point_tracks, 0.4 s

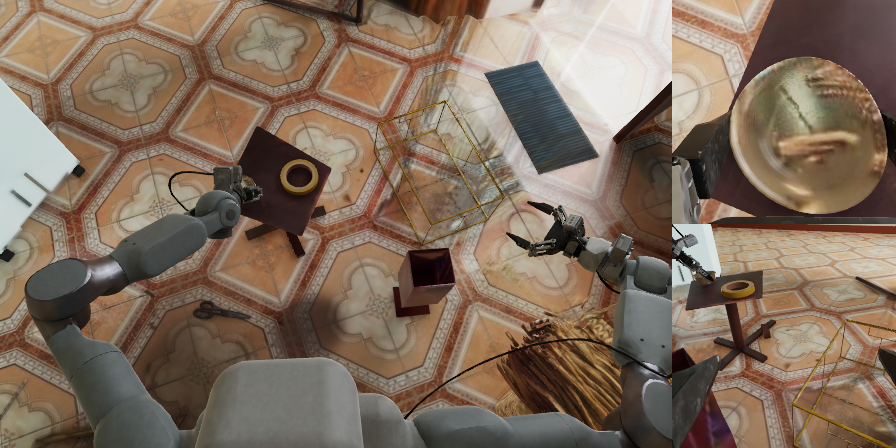R 434 -16 1154, -76 -45 46, 62 -72 31, 101. L -265 -102 1359, -1 -25 97, 100 0 1, 83. Camera 1511, 1 -40 -92
0: (566.3, 240.8, 1.098)
1: (504.1, 235.8, 1.135)
2: (529.6, 199.3, 1.173)
10: (233.8, 196.2, 1.243)
11: (260.6, 187.8, 1.359)
12: (223.9, 187.8, 1.358)

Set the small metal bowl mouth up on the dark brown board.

0: (566.4, 240.9, 1.098)
1: (504.2, 235.9, 1.136)
2: (529.7, 199.4, 1.173)
10: (233.8, 196.3, 1.243)
11: (263.7, 187.8, 1.359)
12: (220.7, 187.8, 1.359)
